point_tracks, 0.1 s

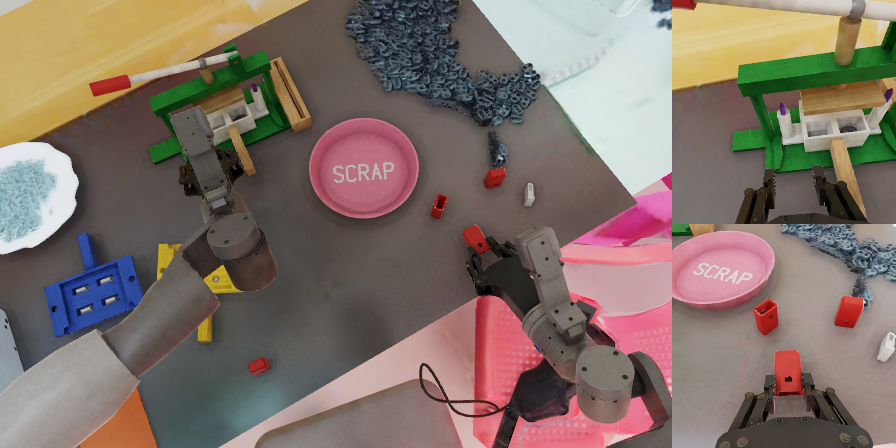R 214 37 840, -34 -57 74, 90 -42 9, 25. L -198 -100 870, -34 -54 77, 92 -37 14, 36. Camera 855, -6 -32 -95
0: (531.7, 305.1, 0.750)
1: (468.9, 255.8, 0.838)
2: (496.1, 242.7, 0.842)
10: (219.6, 197.8, 0.778)
11: (222.6, 151.2, 0.874)
12: (187.3, 164.4, 0.866)

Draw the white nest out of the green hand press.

0: (531.7, 305.0, 0.750)
1: (476.5, 252.1, 0.839)
2: (488.6, 246.3, 0.841)
10: (237.6, 196.8, 0.788)
11: (238.0, 147.0, 0.880)
12: (203.1, 160.7, 0.873)
